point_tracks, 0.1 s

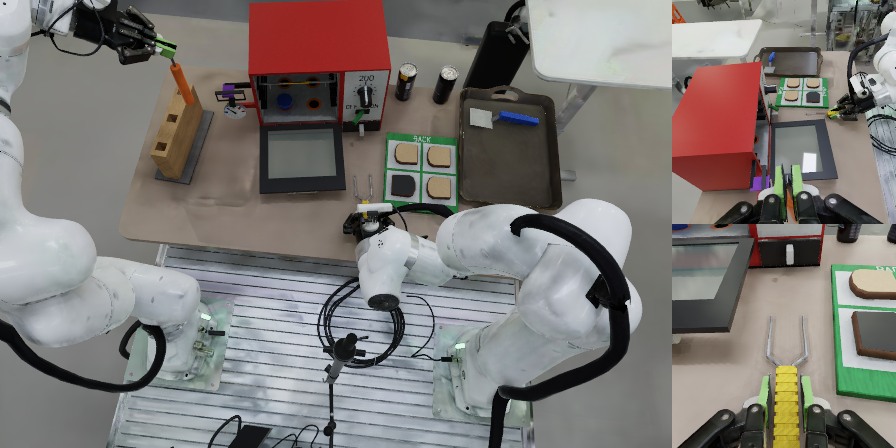R 81 -39 1266, -5 -61 79, 100 -3 4, 28. L -336 -349 925, 81 16 57, 9 92 -38, 5. Camera 1170, 2 -39 -92
0: (370.6, 237.6, 1.171)
1: (356.8, 210.0, 1.265)
2: (374.5, 209.4, 1.267)
10: (101.8, 24.9, 0.857)
11: (167.4, 54.1, 0.921)
12: (168.0, 44.2, 0.930)

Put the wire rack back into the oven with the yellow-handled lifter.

0: (370.3, 237.0, 1.171)
1: (353.1, 209.7, 1.264)
2: (377.1, 208.7, 1.267)
10: (101.8, 25.0, 0.857)
11: (167.4, 53.1, 0.922)
12: (167.9, 45.3, 0.929)
